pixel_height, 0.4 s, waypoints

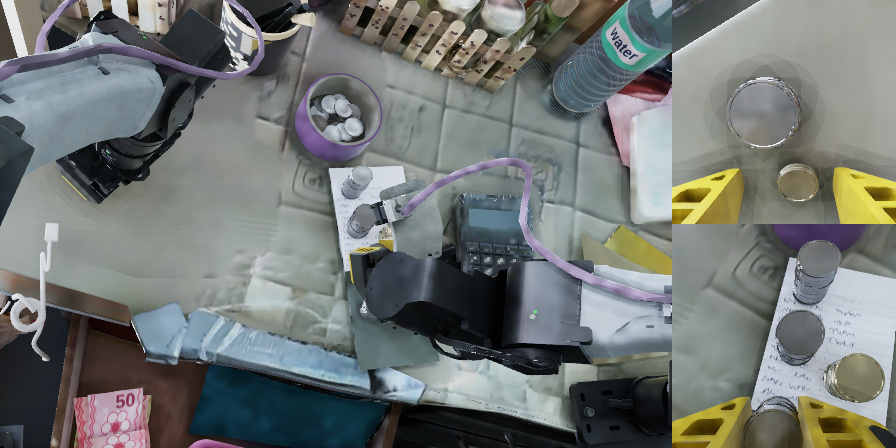R 231 663 207, -25 78 58, 92 0 39, 23. L -58 709 301, -22 96 15, 63 2 78, 46. Camera 722, 26 91 32, 96 -27 0

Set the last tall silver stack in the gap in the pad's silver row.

R371255043499501498514 L110157016500501500457
